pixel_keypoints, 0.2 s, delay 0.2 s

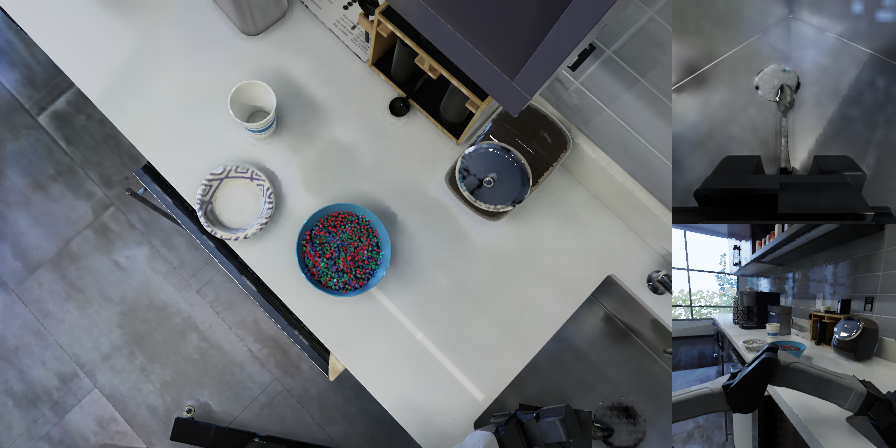R 417 415 1094, 67 25 70, -12 97 -23, 17. Camera 1178, 0 -19 -98

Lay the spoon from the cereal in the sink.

R673797497698775500697815497
